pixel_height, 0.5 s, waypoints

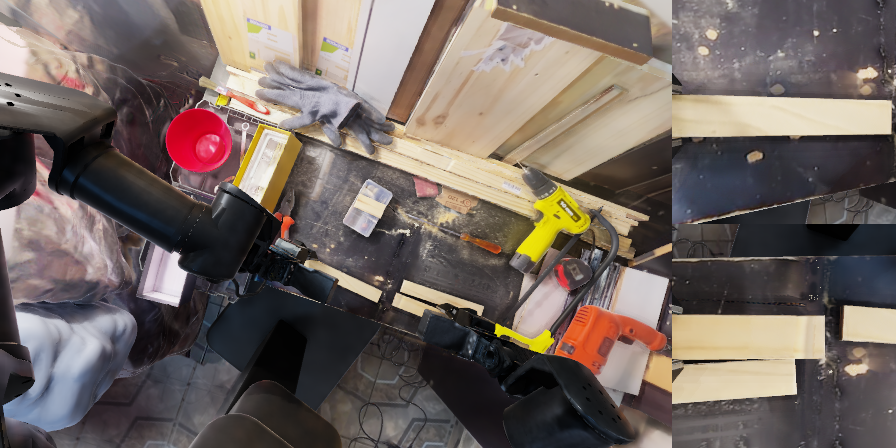R 234 669 -198, -18 98 4, 36 3 93, 28. L -61 699 -83, 34 93 -16, -42 0 -91, 28. Camera 718, 1 100 1, 100 -1 0

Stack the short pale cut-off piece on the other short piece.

R450303025501494498488 L307264019500500500521
